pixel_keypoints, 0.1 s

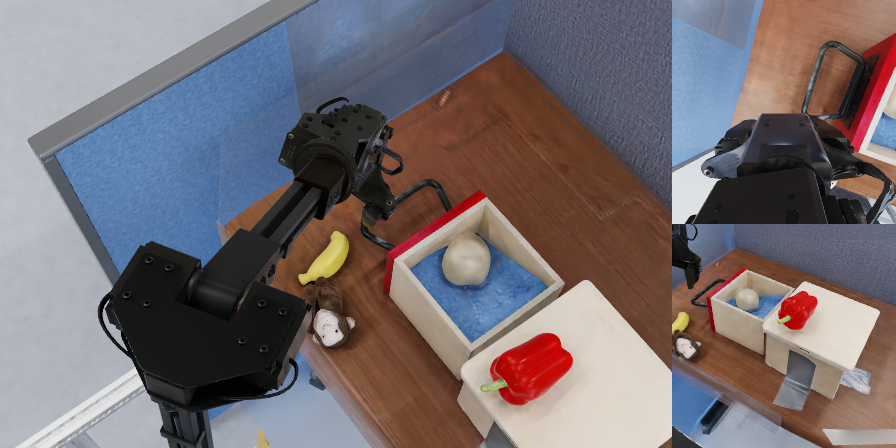R 9 -29 883, -3 27 96, 79 59 -14, 56. Camera 878, 0 -45 -89

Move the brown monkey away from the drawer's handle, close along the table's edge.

R511494471469476474521571482
